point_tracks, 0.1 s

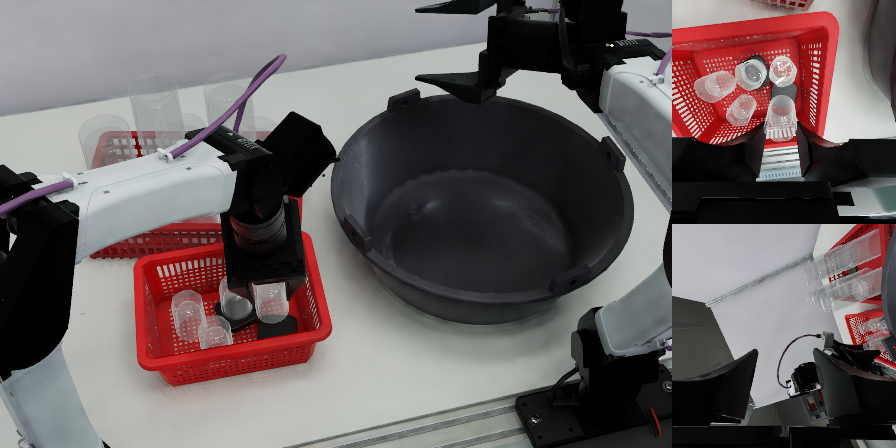R 109 -211 975, -86 -19 47, 3 91 42, 75. L -80 78 1001, -2 37 93, 99 -12 7, 39. Camera 885, 0 -69 -72
0: (529.1, 52.7, 0.919)
1: (429.9, 1.6, 0.955)
2: (428.5, 83.0, 0.995)
10: (262.3, 256.0, 0.889)
11: (293.4, 286.2, 1.003)
12: (244.1, 292.4, 0.999)

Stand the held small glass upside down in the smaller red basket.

0: (528.3, 57.0, 0.924)
1: (429.8, 7.4, 0.963)
2: (428.9, 88.5, 1.001)
10: (262.0, 253.0, 0.882)
11: (273.0, 285.2, 0.995)
12: (256.2, 287.0, 0.993)
